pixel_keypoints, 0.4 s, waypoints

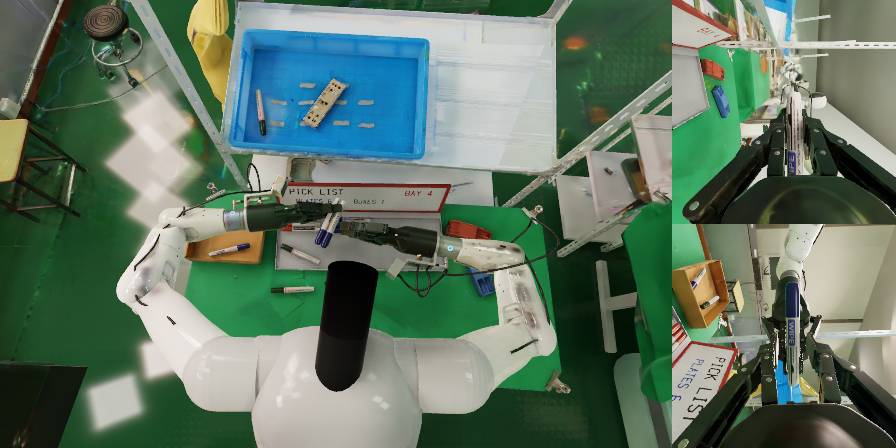R 22 11 974, -98 -18 5, 1 -33 -94, 33. L 4 -38 990, 99 -11 6, 2 -33 -94, 17. Camera 1247, 1 -33 -94

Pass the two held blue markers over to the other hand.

R553519500508512504509500496 L472495496517485504516489489
